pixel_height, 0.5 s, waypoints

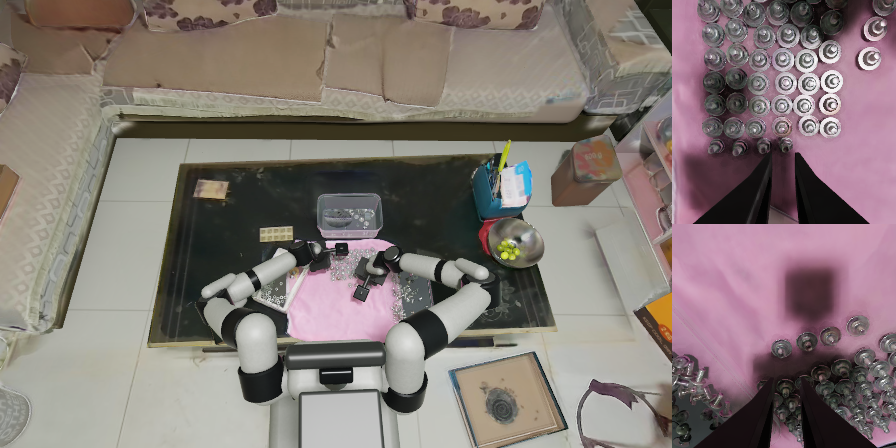R 131 1293 503, 0 100 1, -90 -1 43, 18. L -20 1299 565, 33 94 5, 11 1 -99, 16. Camera 1345, 1 87 49, 100 -1 0

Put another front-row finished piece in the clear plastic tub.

R370286028499494499501 L327267027500501500501
